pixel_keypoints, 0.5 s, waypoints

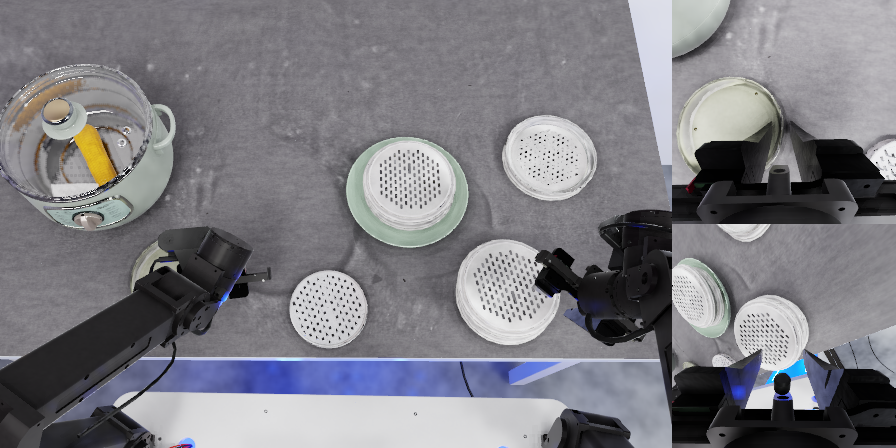R 301 105 793, -25 16 96, 77 63 9, 58. L -185 79 909, -6 -10 99, 99 -11 5, 25. Camera 884, -2 -37 -93

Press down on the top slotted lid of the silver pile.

R719559539646544533688599533 L372599501397573501372578501
